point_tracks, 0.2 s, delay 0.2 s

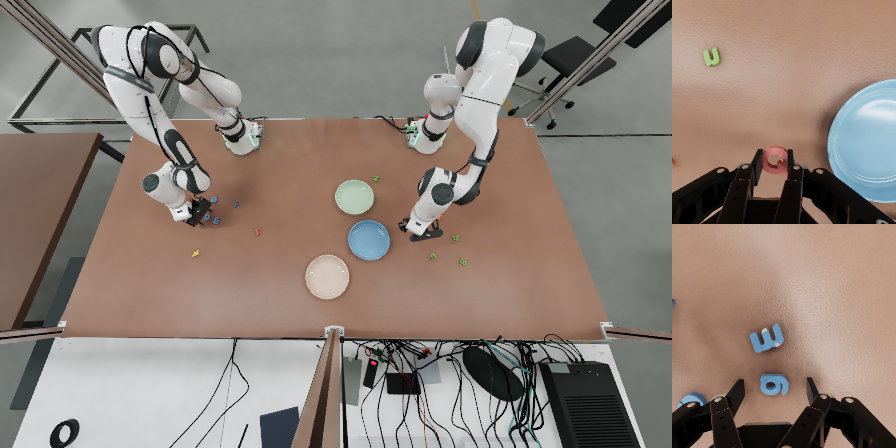R -667 -34 1124, 2 34 94, -41 86 -30, 74. L 333 24 1009, 0 34 94, -98 19 -7, 31. Camera 1051, -1 -33 -94
0: (191.0, 207.7, 1.011)
1: (211.3, 209.6, 1.138)
2: (200.4, 225.2, 1.110)
10: (417.4, 219.8, 0.896)
11: (403.0, 230.2, 1.007)
12: (413.6, 228.1, 1.011)

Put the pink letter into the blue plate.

0: (191.0, 207.7, 1.011)
1: (211.3, 209.6, 1.138)
2: (200.4, 225.1, 1.110)
10: (400.0, 225.0, 0.897)
11: (391.2, 234.1, 1.009)
12: (395.4, 233.2, 1.010)
